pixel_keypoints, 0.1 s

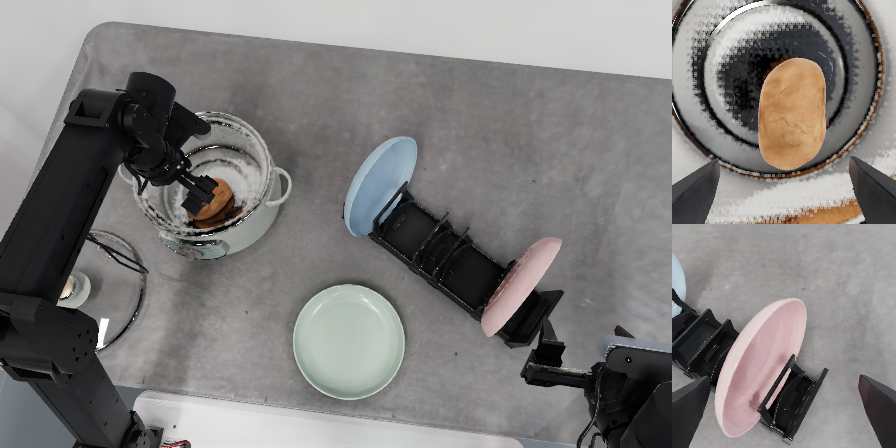R 306 132 542, 12 -54 83, 99 14 -5, 88. L -251 -59 737, 6 27 96, 81 55 -21, 75. Camera 821, 0 -32 -95

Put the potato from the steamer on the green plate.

R789792488703646484789662487 L320405505376473502333427505
